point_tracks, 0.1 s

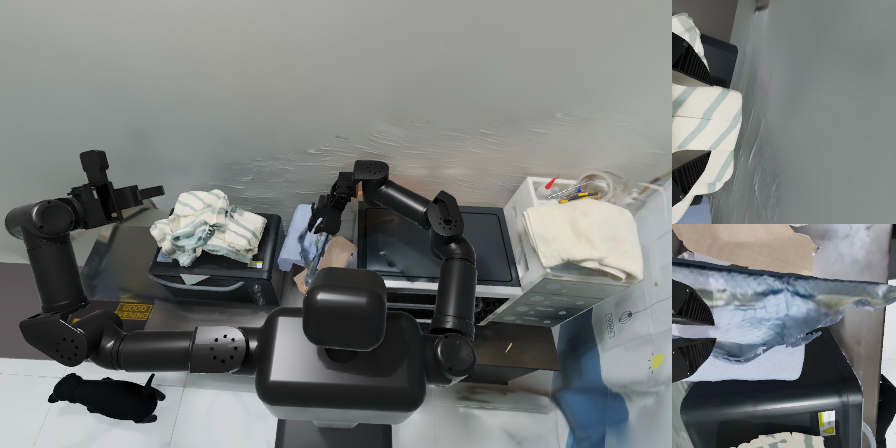R -75 15 1244, -43 53 73, -90 -36 -26, 10. L -527 -91 1045, 15 -22 96, 97 -17 -19, 54. Camera 1421, 2 -52 -85
0: (328.4, 208.7, 1.156)
1: (317.9, 230.0, 1.248)
2: (310.0, 226.9, 1.240)
10: (122.6, 198.8, 0.929)
11: (163.6, 189.9, 1.038)
12: (141.2, 194.8, 1.052)

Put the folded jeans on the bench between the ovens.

0: (333.7, 212.0, 1.166)
1: (323.0, 232.7, 1.258)
2: (317.7, 230.6, 1.254)
10: (122.6, 198.8, 0.929)
11: (163.8, 189.8, 1.038)
12: (141.1, 194.8, 1.052)
